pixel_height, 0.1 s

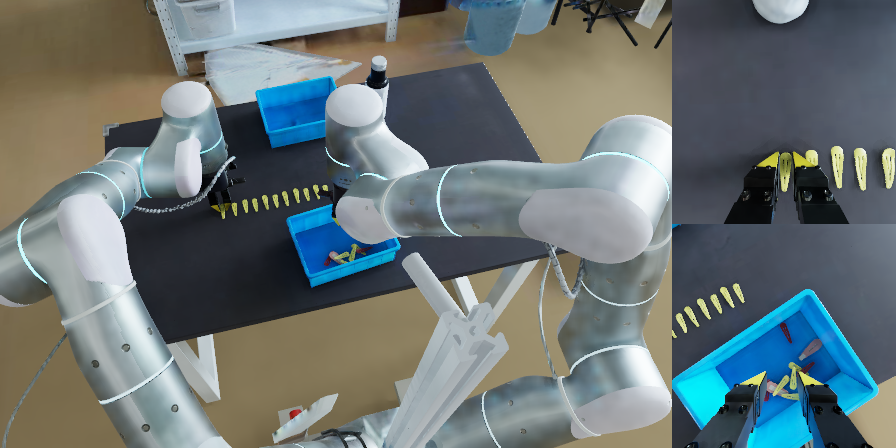R 28 991 632, -1 100 0, 97 0 -25, 34. L -292 1079 738, 0 100 0, 98 0 20, 12. Camera 1091, 0 85 53, 100 0 0

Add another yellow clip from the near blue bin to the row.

R353232100500504499500 L222206013500500500495
